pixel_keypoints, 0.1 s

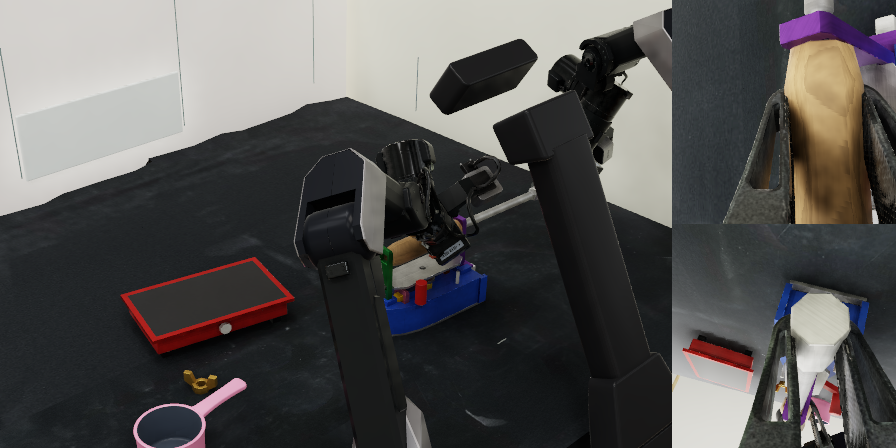R 322 -57 1567, -50 80 33, 60 60 -53, 20. L 157 11 1452, 30 12 95, 53 81 -27, 30. Camera 843, 0 -87 -49

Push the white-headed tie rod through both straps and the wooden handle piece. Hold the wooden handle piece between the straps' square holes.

R747353498698443494707454501 L591495500616524501603497498
